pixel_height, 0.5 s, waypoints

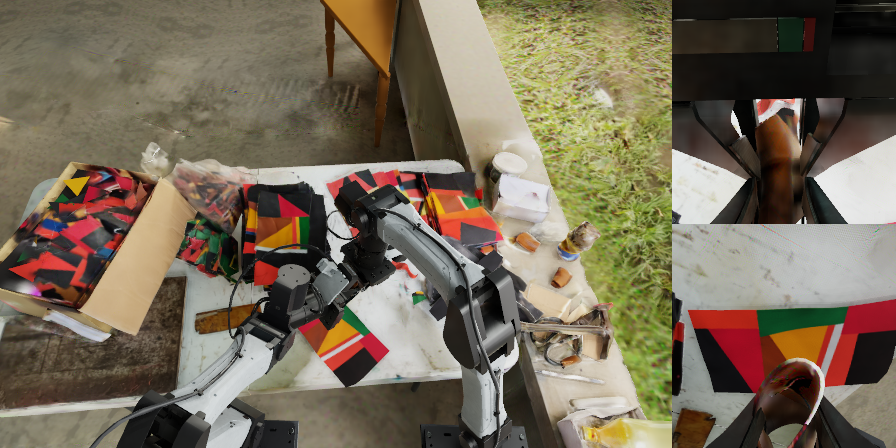R 52 828 412, -13 99 -11, 60 -1 -80, 24. L 29 823 395, 72 43 54, 60 0 -80, 23. Camera 970, 0 83 56, 100 0 0

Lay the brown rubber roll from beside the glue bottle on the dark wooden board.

R361282143500500500523 L349290146500500500495
